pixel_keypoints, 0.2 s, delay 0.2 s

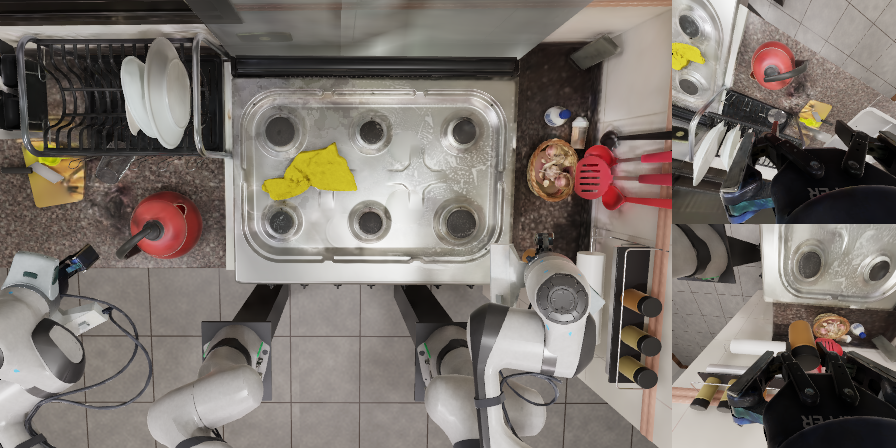R 425 78 1021, 31 -8 95, -5 -100 -7, 43. L -541 70 1015, -11 -33 94, -88 46 6, 87. Camera 1372, 0 11 -99

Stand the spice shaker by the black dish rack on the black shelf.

R750579462741572464741555467 L213590500215569500261532500
